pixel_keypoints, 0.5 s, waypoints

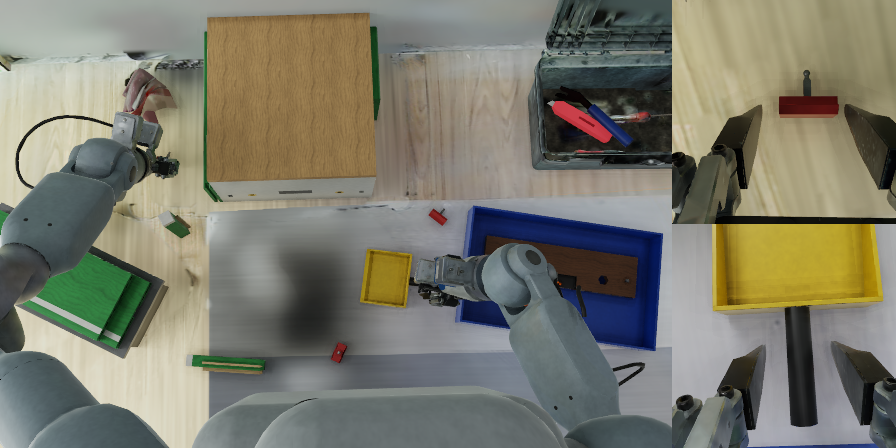R 172 115 1302, -34 12 93, 14 -97 18, 44. L -350 -125 1357, 6 -12 99, 98 21 -4, 54. Camera 1330, 0 -18 -98

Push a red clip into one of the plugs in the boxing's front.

R619584500586614500590562500 L308411503333410504324408502
